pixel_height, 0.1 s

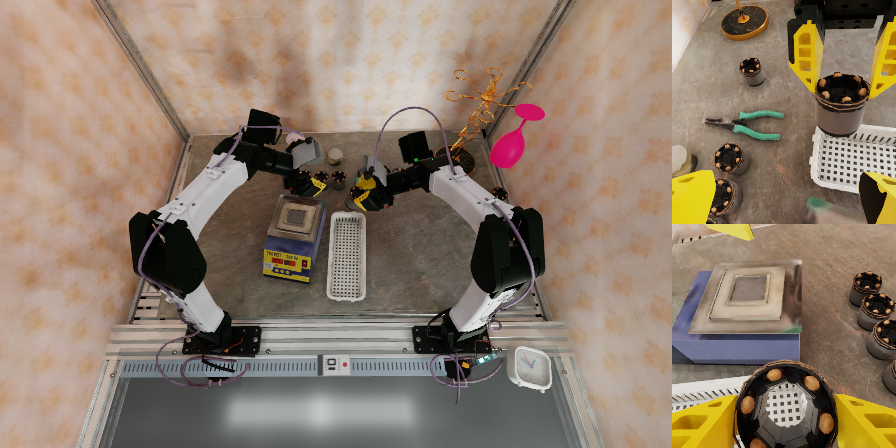R 65 665 463, -84 54 6, 13 8 99, 49. L -44 613 495, 81 56 20, 14 15 -98, 77. Camera 852, 0 87 49, 100 0 0

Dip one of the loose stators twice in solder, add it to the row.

R355192207504490507456 L321184222489500507501
